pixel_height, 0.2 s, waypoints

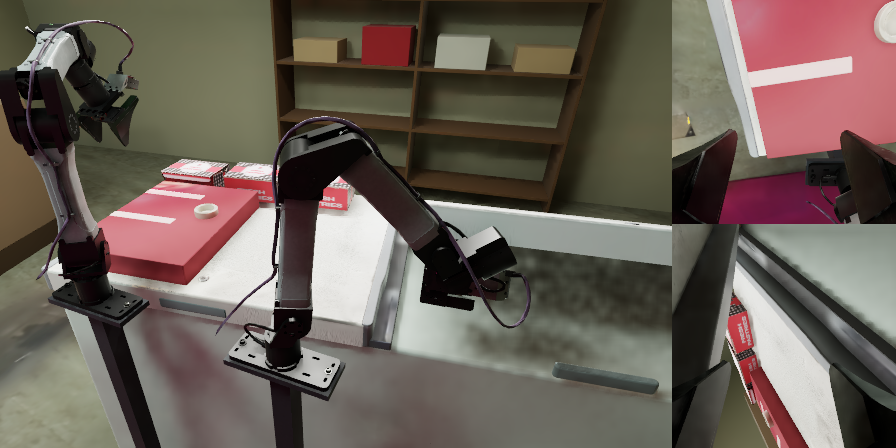R 205 501 728, 23 51 83, -14 86 -49, 81. L -564 321 1034, 19 89 42, 92 -1 -39, 86. Camera 603, 0 48 88, 100 -1 0

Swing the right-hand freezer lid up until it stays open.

R433239159507494494506 L112138282500500500501
